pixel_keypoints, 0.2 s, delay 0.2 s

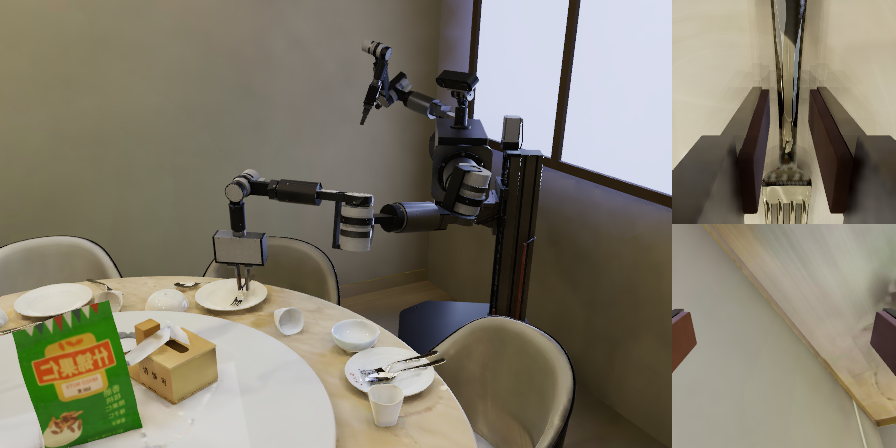R 116 -442 2768, -31 88 36, -13 34 -93, 74. L -267 178 1875, 1 91 42, 99 5 -14, 16. Base. Head 46 34. Camera 843, 0 -94 -34

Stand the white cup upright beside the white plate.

R536306500 L405535499416590498401589499 B500500500
